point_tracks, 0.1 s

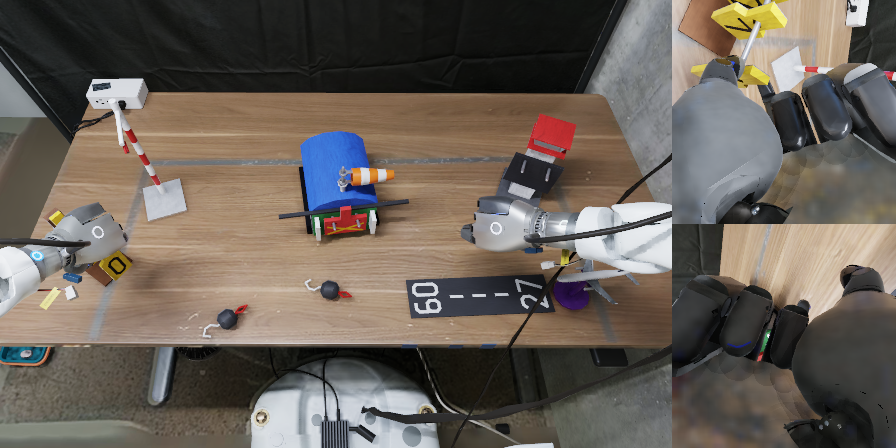R 290 12 827, 29 -25 92, 92 33 -20, 41, tips -84 -138 224, -81 -189 225, -38 -138 130, -17 -140 127, 0 -150 119. L -444 48 825, -58 8 81, 53 -72 44, 18, tips -53 157 217, -55 187 219, -22 148 125, -2 150 121, 15 159 110. Camera 869, 0 -53 -85
0: (492.4, 250.0, 0.716)
1: (474.3, 224.9, 0.833)
2: (506.6, 235.7, 0.821)
3: (-0.084, -0.138, 0.224)
4: (-0.081, -0.189, 0.225)
5: (-0.038, -0.138, 0.130)
6: (-0.017, -0.140, 0.127)
7: (0.000, -0.150, 0.119)
10: (109.3, 247.7, 0.728)
11: (106.8, 242.3, 0.834)
12: (91.3, 257.4, 0.817)
13: (-0.053, 0.157, 0.217)
14: (-0.055, 0.187, 0.219)
15: (-0.022, 0.148, 0.125)
16: (-0.002, 0.150, 0.121)
17: (0.015, 0.159, 0.110)

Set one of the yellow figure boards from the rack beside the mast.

0: (492.4, 249.9, 0.716)
1: (474.5, 224.9, 0.833)
2: (506.4, 235.6, 0.821)
10: (115.3, 253.5, 0.720)
11: (108.5, 251.1, 0.822)
12: (100.2, 259.2, 0.814)
14: (-0.055, 0.186, 0.219)
